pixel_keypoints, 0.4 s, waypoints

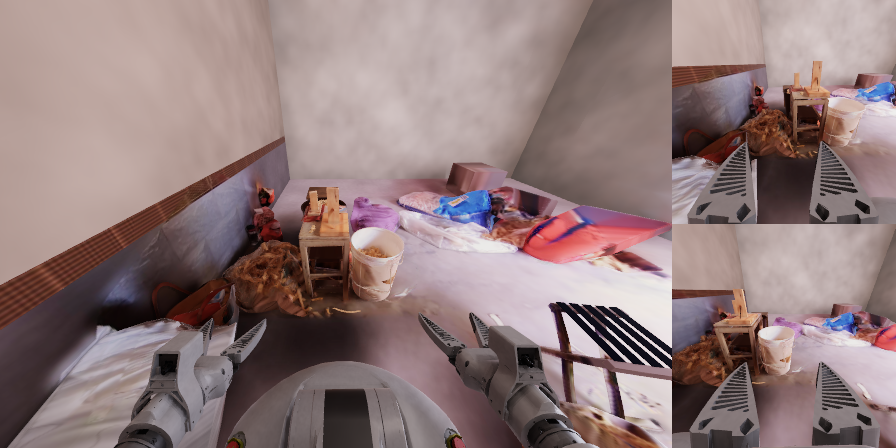R 280 237 490, 0 -17 99, 100 -1 0, 119. L -244 249 480, -1 -13 99, 100 2 1, 119. Base. Camera 999, 0 -86 -51

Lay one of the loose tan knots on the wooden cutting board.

B520500500
